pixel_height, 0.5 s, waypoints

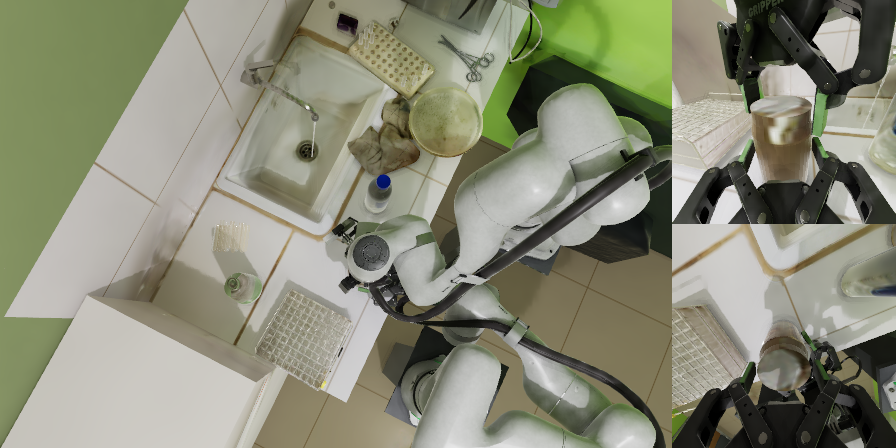R 74 1421 130, 2 100 -1, 75 -1 66, 91. L 65 1468 135, -97 6 24, 24 0 97, 91. Camera 1526, 0 99 17, 100 0 0

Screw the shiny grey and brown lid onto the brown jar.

R367267192500500501499 L383275068499501500500
